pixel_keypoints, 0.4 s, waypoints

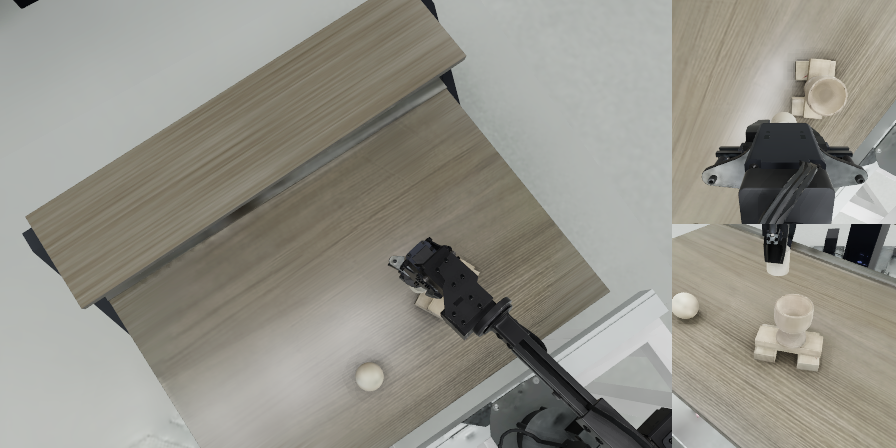R 113 76 804, 2 19 98, 89 45 -11, 28. Camera 934, 0 -19 -98

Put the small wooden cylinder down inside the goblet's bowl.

R635569490603574491629597492
